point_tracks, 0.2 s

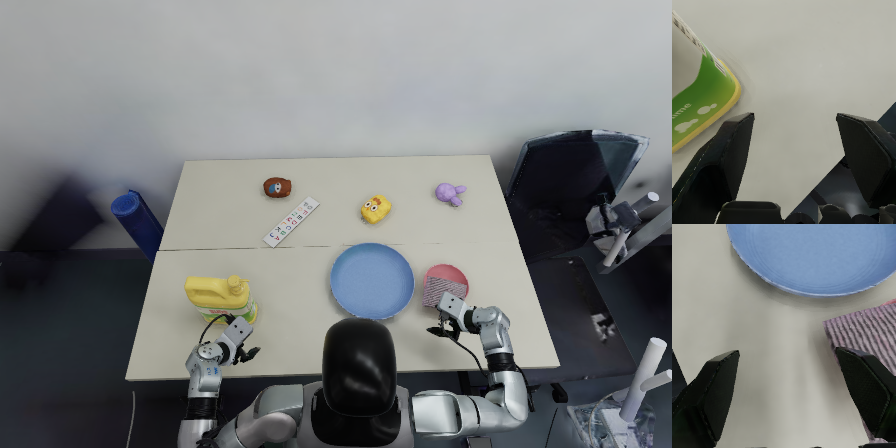R 267 253 1041, -61 15 78, 47 -73 50, 68. L -223 305 1002, 42 4 90, 72 59 -36, 56. Camera 1098, 1 -55 -84
0: (474.7, 320.0, 0.947)
1: (429.5, 332.2, 1.018)
2: (440.5, 304.4, 1.063)
10: (217.3, 354.2, 0.893)
11: (259.4, 352.0, 0.988)
12: (240.5, 331.7, 1.016)

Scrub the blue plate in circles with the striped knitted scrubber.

0: (474.5, 324.9, 0.939)
1: (431.2, 330.7, 1.025)
2: (442.5, 305.0, 1.054)
10: (231.8, 355.4, 0.892)
11: (271.7, 350.1, 0.988)
12: (254.7, 334.0, 1.012)
